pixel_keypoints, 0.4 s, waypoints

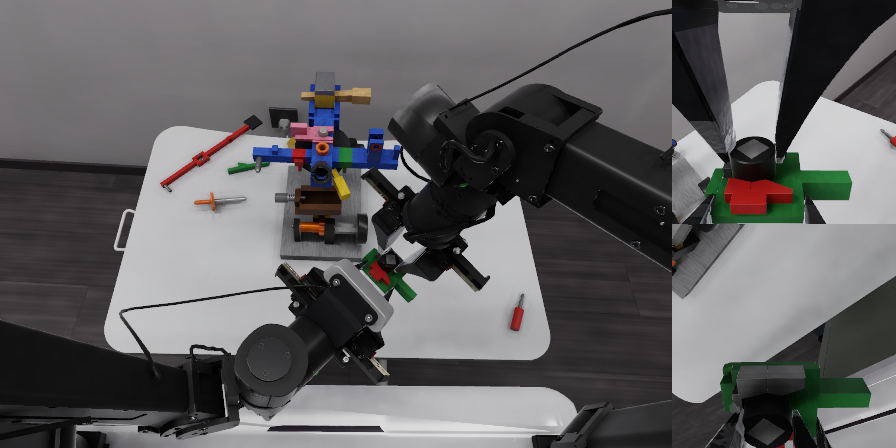R 69 41 529, -31 46 83, 68 72 -15, 23. L 45 71 533, 66 -52 53, 68 71 -16, 44. Camera 700, 3 -48 -88

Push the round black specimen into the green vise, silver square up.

R607477497538520500575579495 L468684501543596507531578494
